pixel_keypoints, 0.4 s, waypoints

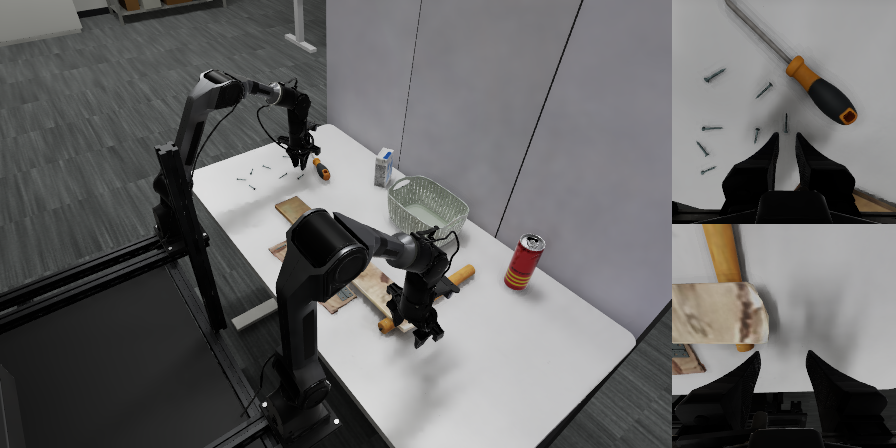R 153 222 902, -2 74 67, 57 56 -61, 56. L -115 -190 1389, -1 74 67, 88 32 -34, 20. Camera 840, 1 -74 -67

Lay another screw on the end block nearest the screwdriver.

R581605500562642498585677502 L463383525472433523458427525
